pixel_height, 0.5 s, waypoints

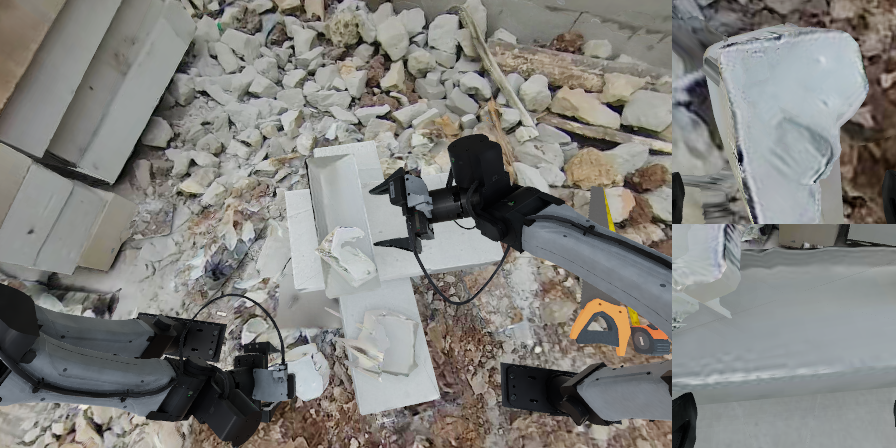R 41 540 200, -92 39 -2, -6 -8 100, 97. L -186 739 -91, 42 91 3, 9 -1 -100, 98. Camera 822, -7 94 33, 100 7 0

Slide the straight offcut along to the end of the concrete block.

R379222269497497500501 L274376081501502501500
